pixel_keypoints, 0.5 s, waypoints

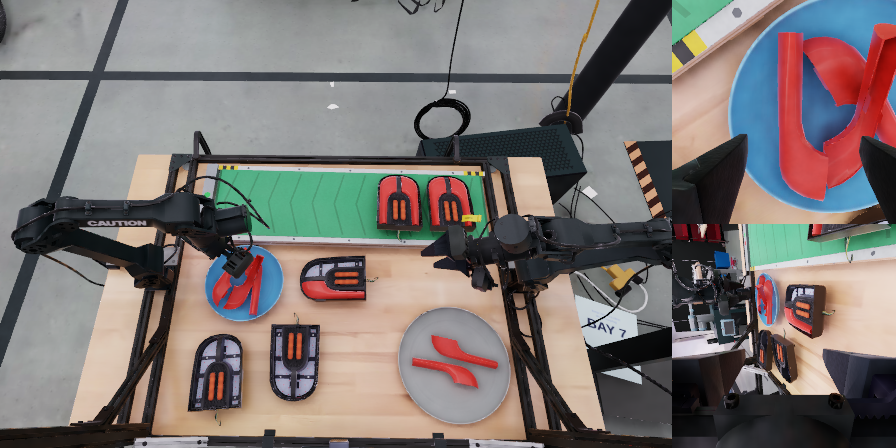R 208 75 877, -87 20 46, 50 37 78, 79. L -265 82 980, 8 42 90, 81 50 -31, 59. Camera 1034, 0 -41 -91

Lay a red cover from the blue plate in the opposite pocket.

R653537500587539497603562503 L370525508401564509379541506
